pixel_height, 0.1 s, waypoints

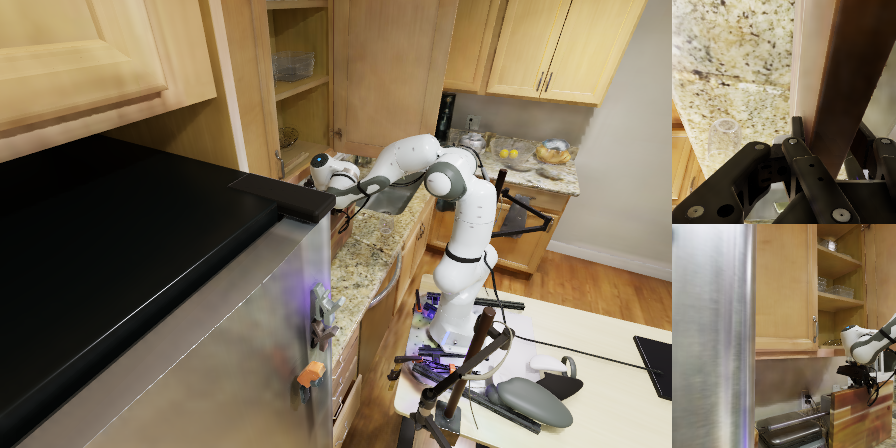R -12 784 1237, 14 89 43, -91 -6 41, 34. Camera 1083, 0 57 82, 100 0 0

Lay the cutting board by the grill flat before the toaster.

R335210301488499510499
